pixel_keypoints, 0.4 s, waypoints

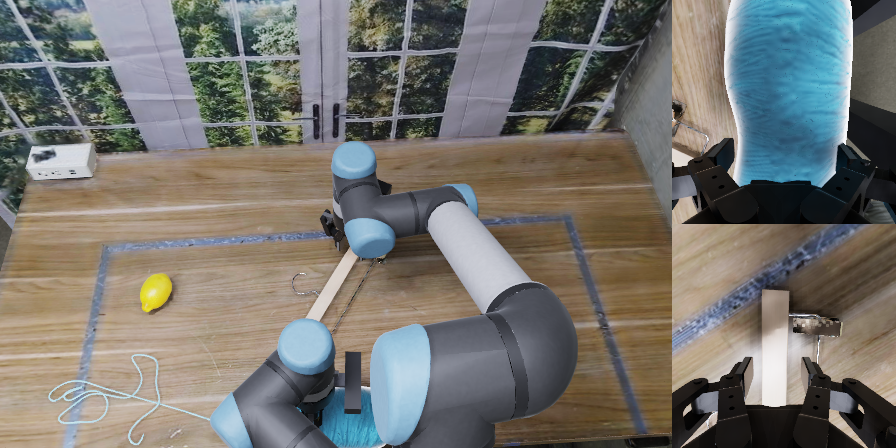R 33 51 1260, 1 56 83, 88 38 -27, 44. L -38 324 1048, 0 56 83, -2 83 -56, 85. Camera 1131, 0 -56 -83

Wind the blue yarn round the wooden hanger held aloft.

R515497514499535514529553513 L476749522477827520480740519
